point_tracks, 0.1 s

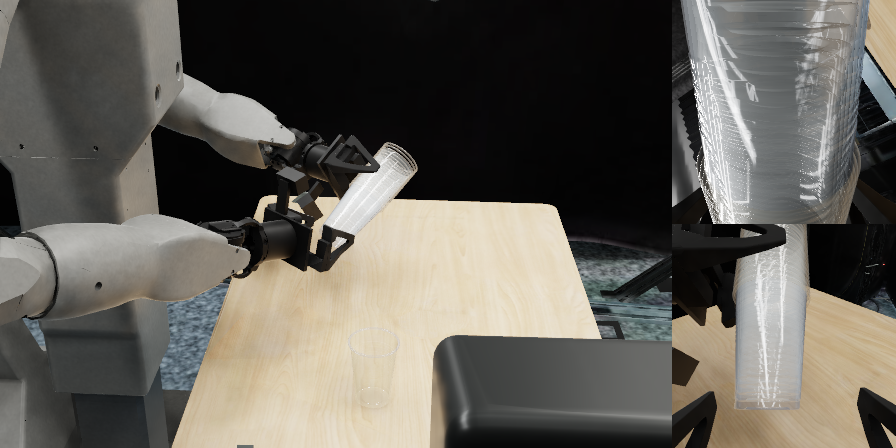R -13 11 1354, 71 -12 69, 69 32 -65, 89. L 71 -68 1421, 72 29 -63, 38 60 71, 69. Camera 760, 0 -89 -45
0: (268.0, 241.8, 1.271)
1: (304.2, 220.1, 1.390)
2: (352.3, 243.3, 1.319)
10: (326.9, 163.9, 1.496)
11: (389.3, 199.2, 1.453)
12: (370.5, 164.4, 1.389)

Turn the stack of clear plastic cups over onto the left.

0: (258.5, 241.0, 1.258)
1: (295.3, 218.7, 1.377)
2: (344.2, 242.3, 1.306)
10: (331.0, 160.6, 1.521)
11: (393.2, 190.0, 1.474)
12: (372.1, 165.6, 1.415)
